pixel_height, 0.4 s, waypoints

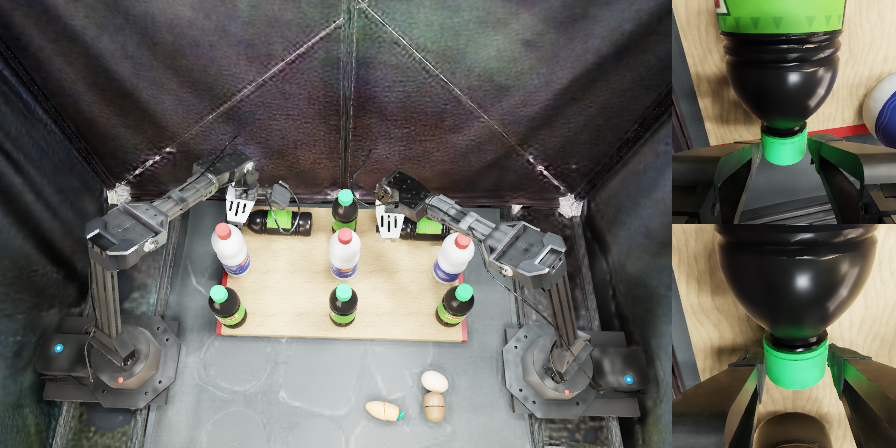R 118 1183 540, 0 100 0, -4 0 -100, 31. L -242 1181 556, -17 97 -18, -6 -19 -98, 31. Camera 1238, 0 91 42, 100 0 0

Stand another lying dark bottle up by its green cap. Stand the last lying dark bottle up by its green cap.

R391218106500500496494 L237217073501499498494
